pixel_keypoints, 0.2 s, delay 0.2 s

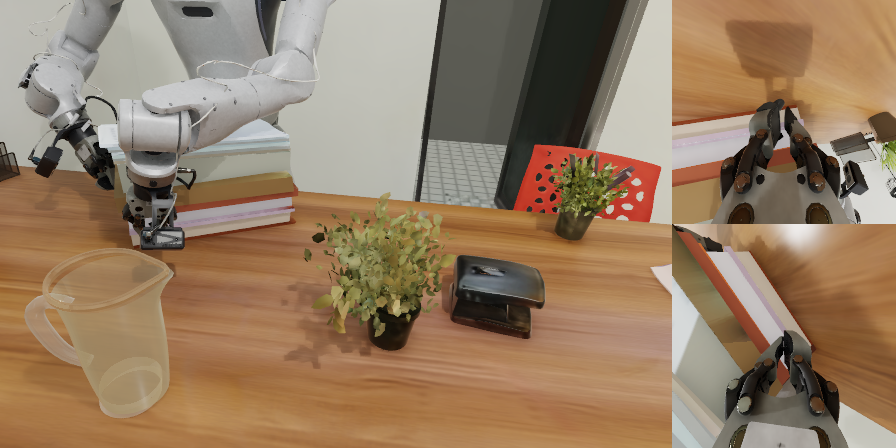R -487 -85 970, 55 83 10, -69 38 61, 0. L -361 26 838, -30 73 61, -90 1 -44, 0. Camera 498, 4 -87 -50

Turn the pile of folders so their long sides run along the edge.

R255373514290438515286443515 L311440509303510511314510511
